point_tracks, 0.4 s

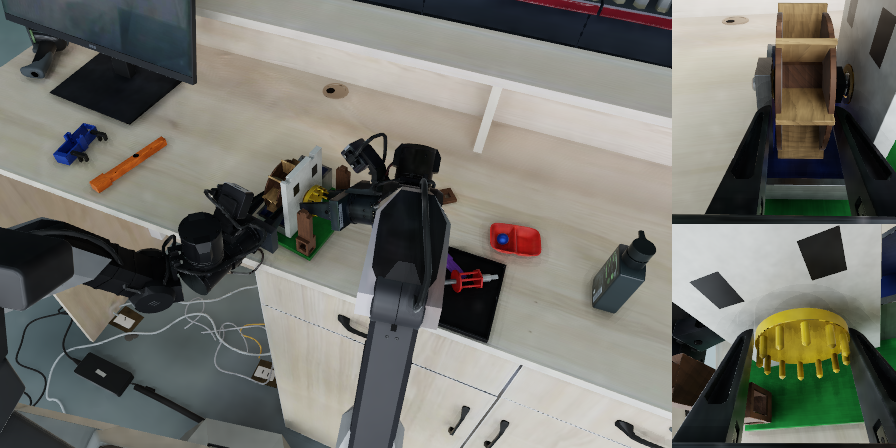R -34 -40 849, -85 -13 51, 52 -36 78, 54. L -103 -38 855, 54 -64 55, 84 43 -33, 38. Camera 704, 2 -63 -78
0: (379.9, 208.5, 0.789)
1: (303.3, 207.5, 0.821)
2: (327.5, 193.2, 0.878)
10: (228.4, 248.4, 0.788)
11: (288.9, 208.4, 0.845)
12: (261.2, 194.2, 0.864)

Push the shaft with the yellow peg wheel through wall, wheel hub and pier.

0: (381.9, 208.2, 0.788)
1: (303.1, 208.8, 0.815)
2: (330.8, 191.8, 0.881)
10: (228.4, 248.3, 0.788)
11: (288.8, 208.3, 0.845)
12: (261.1, 194.1, 0.864)
